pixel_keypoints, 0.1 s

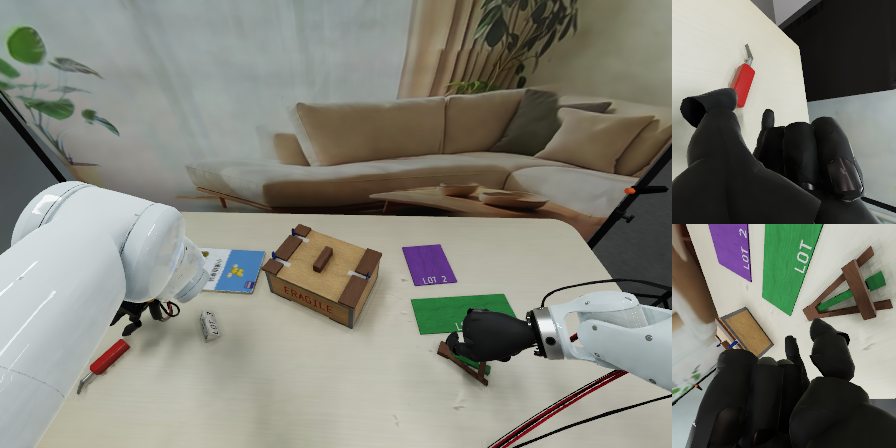R 266 238 626, -4 61 79, 94 29 -18, 29, tips -8 -133 192, -6 -169 190, -20 -127 109, -5 -129 101, 11 -125 93. L -489 230 676, -34 94 5, -88 -34 33, 38, tips -29 112 191, -29 159 187, -33 122 110, -15 126 104, -3 128 97. Camera 704, -1 -72 -70

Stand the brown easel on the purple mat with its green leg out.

R662644502623671500650687493t500500500 L298579500272644501291664498t501501500i501499500
